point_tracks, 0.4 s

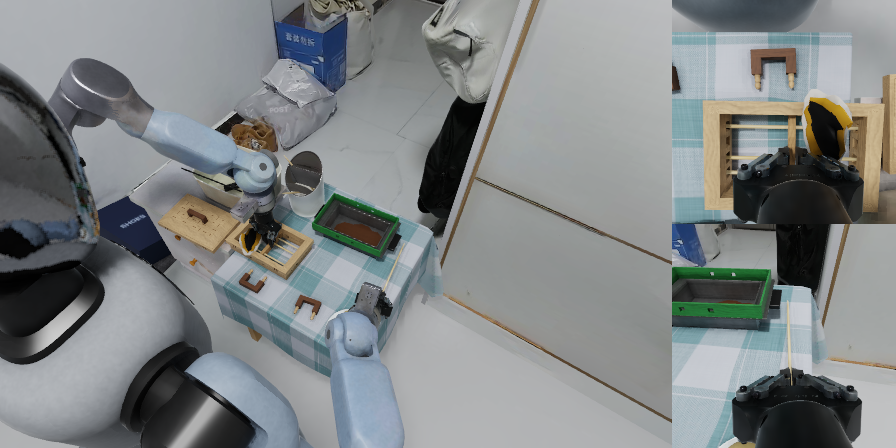R 124 182 1102, 32 -14 94, 91 32 -26, 3. L -191 62 1202, 0 62 78, -85 -41 33, 10. Camera 1001, 0 -62 -78
0: (371.8, 306.9, 0.989)
1: (378.4, 290.7, 1.105)
2: (386.7, 293.9, 1.099)
10: (264.6, 219.4, 1.108)
11: (266.1, 243.2, 1.207)
12: (274.2, 247.6, 1.197)

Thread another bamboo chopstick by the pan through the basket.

0: (376.5, 296.9, 0.937)
1: (379.2, 280.0, 1.054)
2: (386.8, 282.0, 1.051)
10: (264.5, 219.4, 1.108)
11: (267.4, 243.9, 1.205)
12: (272.8, 246.9, 1.198)
